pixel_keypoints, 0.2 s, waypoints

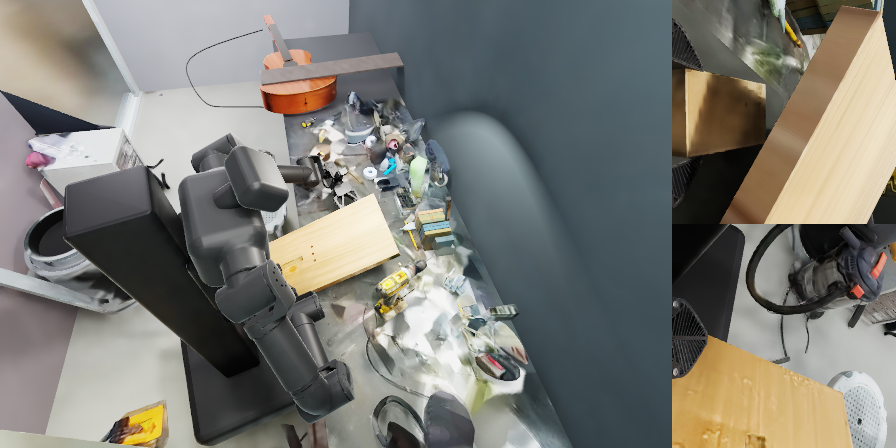R -246 245 1313, -49 -1 87, 80 -41 44, 0. L 93 -31 1466, 52 84 -17, -83 45 -33, 62. Camera 1203, 0 -58 -81

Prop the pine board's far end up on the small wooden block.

R449607502436601503440597503 L514462490523502493532496483
